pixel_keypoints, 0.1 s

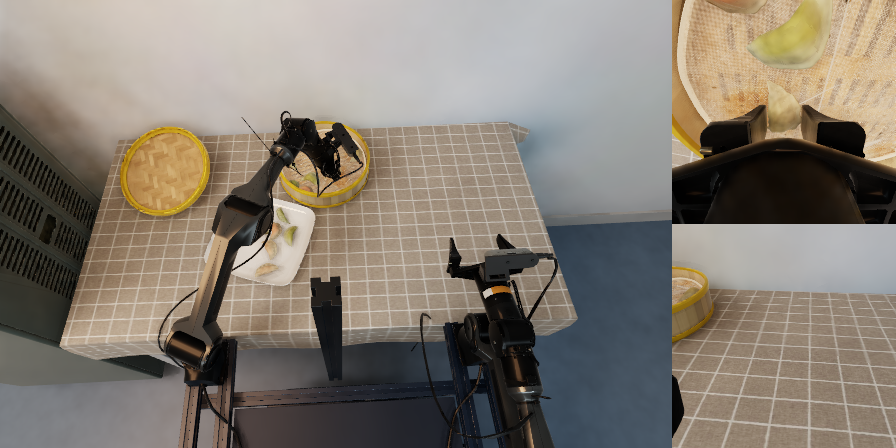R 306 41 838, -4 -73 68, 100 -7 -1, 100. L -7 -157 1090, 36 29 89, -46 -77 44, 31. Camera 936, -1 -48 -88

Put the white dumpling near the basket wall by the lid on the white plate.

R657597500 L480383485494404486501420490
